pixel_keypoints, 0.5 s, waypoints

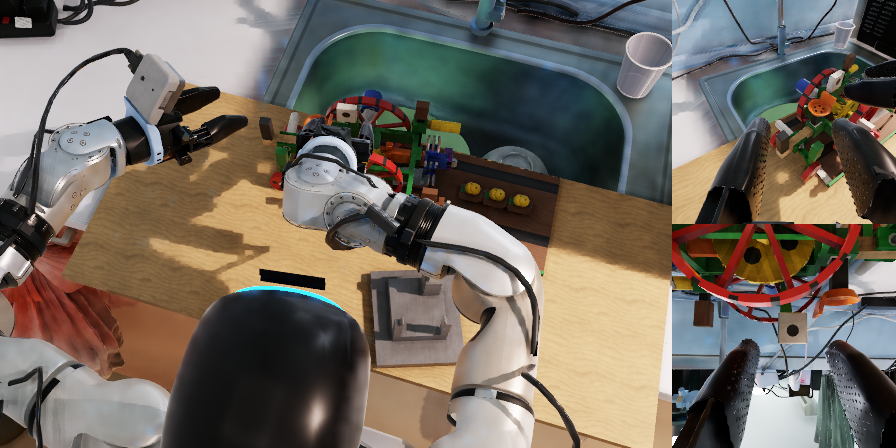R 7 -110 854, 17 -48 86, -98 -14 11, 46. L -127 -130 828, 76 -38 53, 62 67 -41, 42. Camera 860, 0 -47 -88

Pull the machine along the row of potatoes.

R485421497531357495478347495 L290378499404354497372301499
